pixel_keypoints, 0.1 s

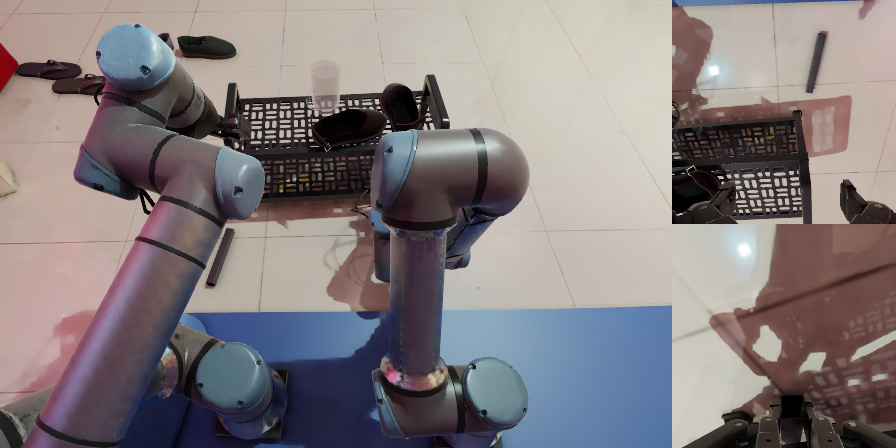R 193 -63 1207, 27 -15 95, -93 -30 21, 22. L -223 -159 773, 3 10 99, -100 -3 3, 88. Camera 985, 0 -56 -83

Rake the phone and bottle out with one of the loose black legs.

R561475499570470500564467497
